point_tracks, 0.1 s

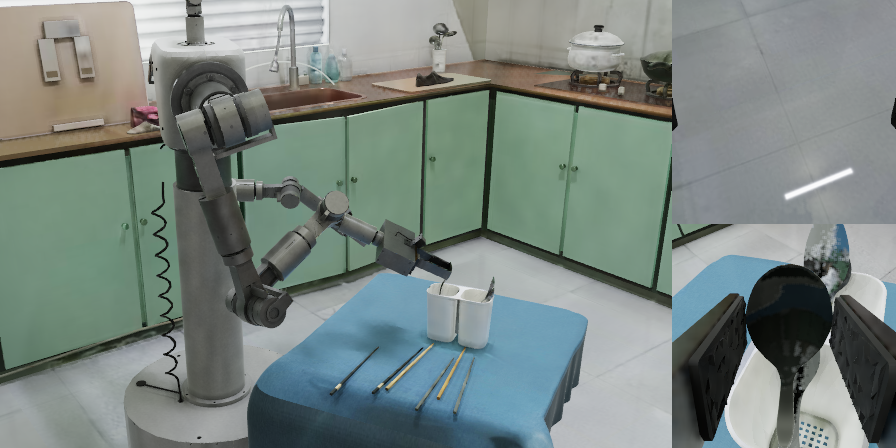R 263 111 1896, 90 42 10, -9 41 -91, 35. L 76 43 2649, 71 54 45, 29 36 -89, 94. Base. Camera 930, 0 -94 -34
0: (400.1, 249.0, 1.884)
1: (443.8, 264.4, 1.921)
2: (444.6, 274.7, 1.871)
10: (333.2, 217.5, 2.595)
11: (363.8, 243.0, 2.599)
12: (353.1, 230.4, 2.700)
base: (0.000, 0.000, 0.000)

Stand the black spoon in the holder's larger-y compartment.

0: (399.6, 252.9, 1.887)
1: (443.5, 271.5, 1.909)
2: (443.8, 275.3, 1.890)
10: (333.2, 217.6, 2.594)
11: (363.8, 243.1, 2.599)
12: (353.1, 230.5, 2.699)
